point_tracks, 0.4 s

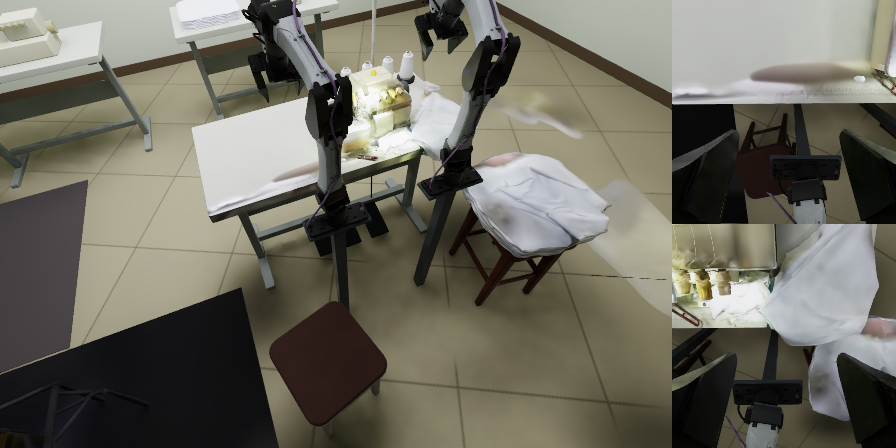R 322 -550 1049, -12 16 98, 93 -33 17, 87. L -158 -383 961, -15 18 97, 93 -30 20, 87. Camera 844, -5 -60 -80
0: (454.6, 23.8, 0.931)
1: (421.9, 56.3, 1.040)
2: (451.3, 48.2, 1.058)
10: (281.4, 66.8, 0.844)
11: (299.4, 89.3, 0.971)
12: (264.2, 97.4, 0.950)

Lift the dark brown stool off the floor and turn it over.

0: (447.4, 31.5, 0.932)
1: (415.8, 64.5, 1.039)
2: (444.9, 56.4, 1.059)
10: (277.7, 71.7, 0.837)
11: (295.9, 94.5, 0.964)
12: (260.6, 103.5, 0.941)
